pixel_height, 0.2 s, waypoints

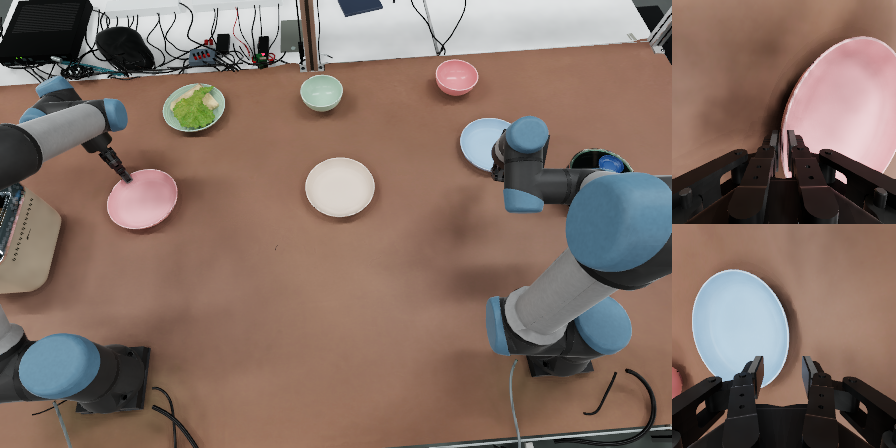R 413 959 667, 14 91 40, -21 42 -88, 35. L -639 1044 691, 31 88 -36, 59 -47 -65, 7. Camera 1077, -2 89 45, 100 2 0

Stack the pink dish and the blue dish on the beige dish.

R490164085506519502493 L121170063500499500493
